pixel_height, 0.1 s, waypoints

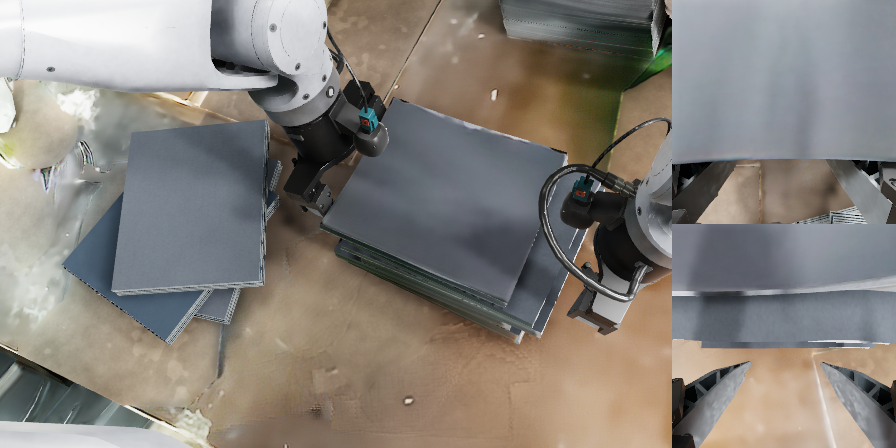R 134 709 269, -21 97 13, 49 -1 87, 81. L -97 723 392, 22 97 -12, -48 0 -88, 82. Camera 737, -15 89 43, 99 16 0

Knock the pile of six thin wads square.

R587279017500499503501 L380196017498500496500
